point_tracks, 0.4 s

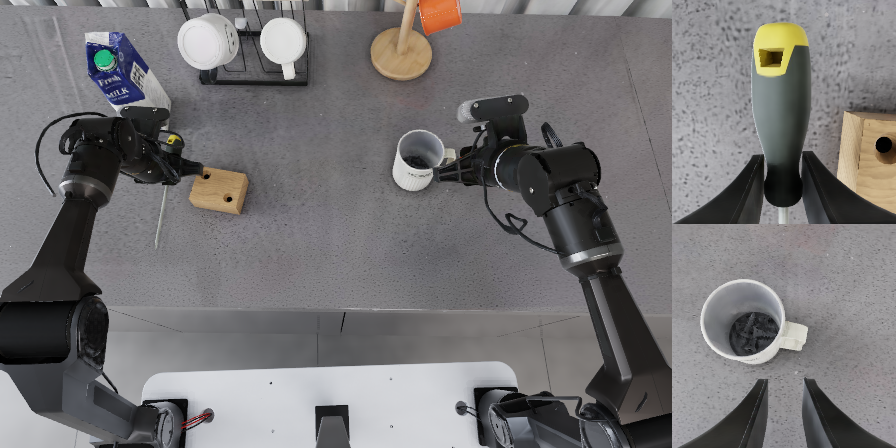R 206 -97 676, -12 -21 97, 98 -20 8, 20. L -302 -89 804, 1 12 99, 100 6 -2, 21. Camera 789, 1 -33 -94
0: (512.5, 166.9, 0.559)
1: (459.8, 162.5, 0.674)
2: (485.0, 157.6, 0.677)
10: (137.7, 156.8, 0.684)
11: (179.3, 175.1, 0.803)
12: (156.8, 173.8, 0.804)

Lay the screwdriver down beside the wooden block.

0: (512.5, 166.8, 0.559)
1: (459.8, 162.6, 0.674)
2: (485.0, 157.6, 0.677)
10: (139.6, 161.1, 0.725)
11: (171.3, 179.8, 0.844)
12: (160.6, 179.8, 0.843)
